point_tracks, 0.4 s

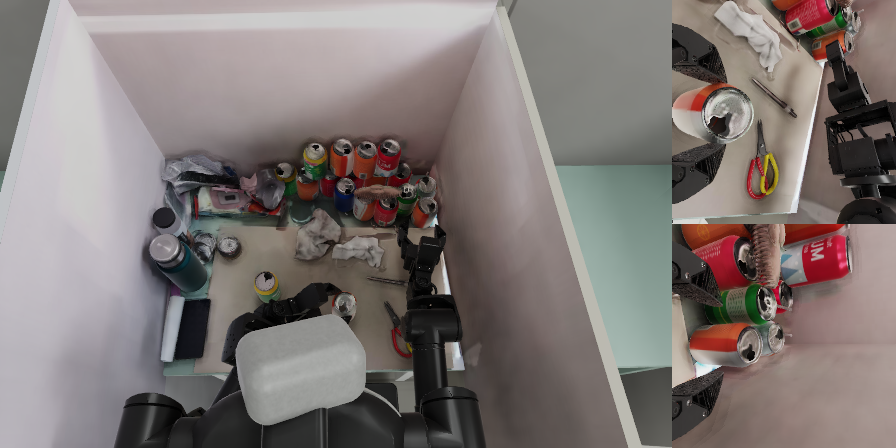R 243 -2 1305, 17 -68 71, 98 18 -6, 72. L 22 210 1205, 71 0 71, 36 86 -36, 62. Camera 1292, 1 -40 -92
0: (420.5, 254.2, 1.220)
1: (406.0, 220.3, 1.308)
2: (438.3, 226.2, 1.302)
10: (310.2, 310.5, 1.121)
11: (350.4, 319.3, 1.190)
12: (338.9, 290.2, 1.220)

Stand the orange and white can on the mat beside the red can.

0: (420.4, 254.2, 1.220)
1: (406.0, 220.3, 1.308)
2: (438.2, 226.2, 1.302)
10: (309.7, 313.5, 1.118)
11: (349.4, 321.7, 1.189)
12: (339.1, 294.7, 1.217)
